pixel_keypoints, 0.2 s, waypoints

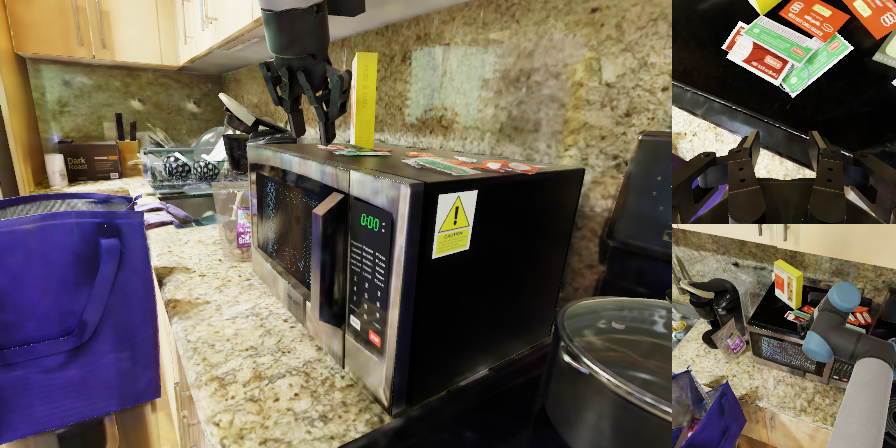R -34 -133 519, 9 74 66, 80 34 -50, 44. Camera 349, 3 -96 -28

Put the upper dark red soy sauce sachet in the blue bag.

R534223481498334499544354546
